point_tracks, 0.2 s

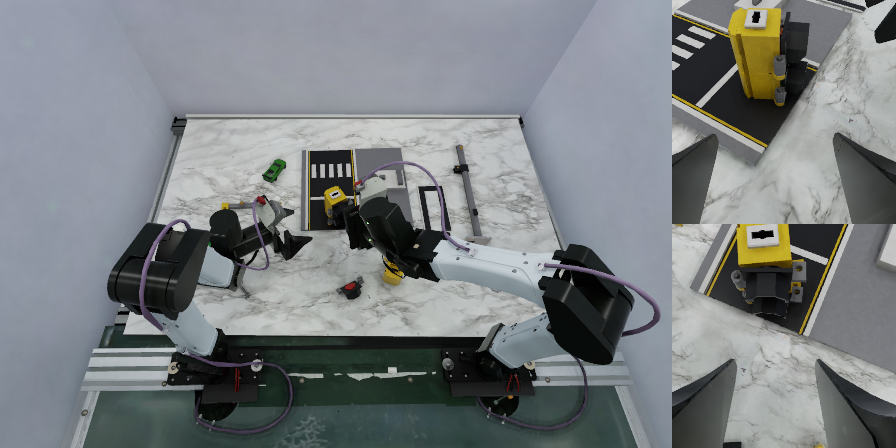R 57 2 834, -36 -40 84, 91 -37 21, 57. L -91 3 870, 84 -41 36, 54 73 -42, 85. Camera 840, 0 -49 -87
0: (383.4, 248.0, 0.733)
1: (345.3, 230.8, 0.826)
2: (374.0, 219.0, 0.842)
10: (255.2, 245.7, 0.826)
11: (310.2, 240.8, 0.848)
12: (289.4, 210.0, 0.892)

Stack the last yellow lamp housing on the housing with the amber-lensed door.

0: (396.2, 260.9, 0.710)
1: (359.5, 254.4, 0.818)
2: (393.7, 247.8, 0.835)
10: (255.2, 245.9, 0.826)
11: (310.3, 241.0, 0.848)
12: (289.2, 209.9, 0.892)
